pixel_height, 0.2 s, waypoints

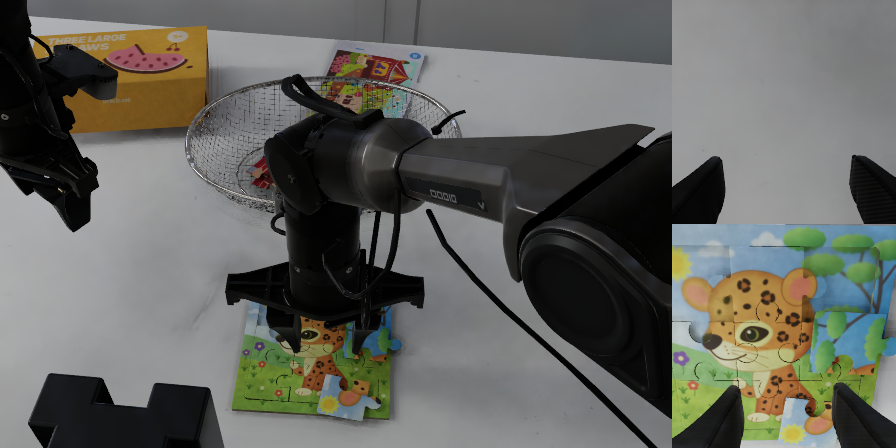R -9 572 381, 0 100 0, 100 0 -3, 48. L -273 515 504, 0 100 -1, 76 -1 -65, 69. Camera 616, 0 74 67, 100 0 0

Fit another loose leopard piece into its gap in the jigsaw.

R354329043500492500501 L055198100500500500501
